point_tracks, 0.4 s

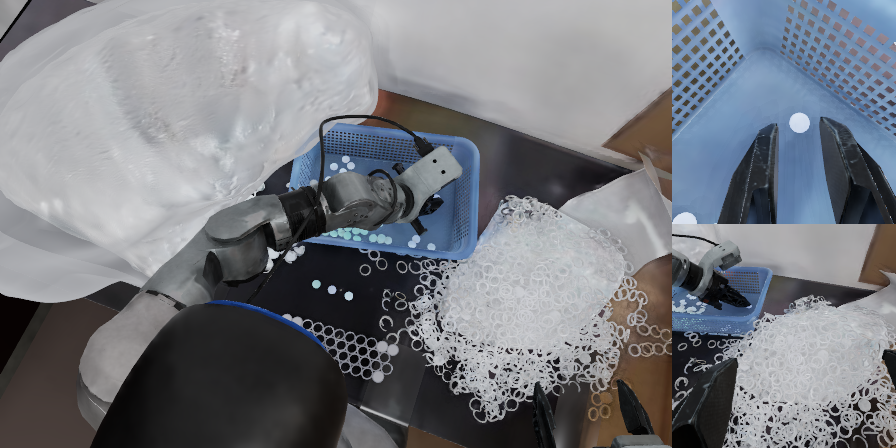R 263 179 545, -2 -81 58, 100 -1 2, 82. L 150 -43 788, 60 -9 80, 52 80 -30, 20. Camera 753, 0 -33 -94
0: (619.2, 519.2, 0.475)
1: (533.6, 391.3, 0.544)
2: (627.9, 389.7, 0.546)
10: (393.1, 200.7, 0.692)
11: (440.0, 206.8, 0.782)
12: (424.9, 186.4, 0.794)

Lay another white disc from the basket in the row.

0: (619.3, 519.2, 0.475)
1: (533.5, 391.3, 0.544)
2: (627.9, 389.6, 0.546)
10: (393.2, 201.8, 0.701)
11: (439.9, 206.8, 0.791)
12: (424.9, 186.4, 0.802)
